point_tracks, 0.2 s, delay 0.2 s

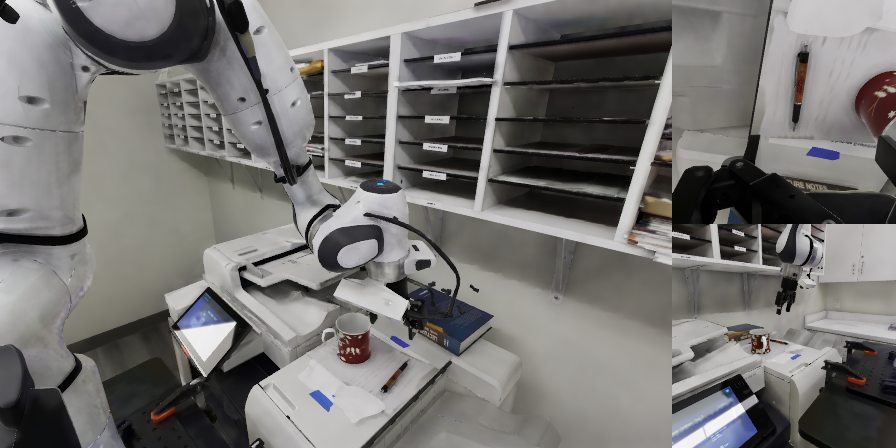R 123 229 713, 15 85 50, -81 -19 56, 88. Camera 616, -1 -94 -33
0: (388.8, 287.4, 0.653)
1: (415.9, 338.4, 0.683)
2: (371.2, 320.4, 0.743)

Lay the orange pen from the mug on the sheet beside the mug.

0: (386.4, 291.0, 0.647)
1: (413.0, 344.1, 0.673)
2: (368.2, 325.1, 0.735)
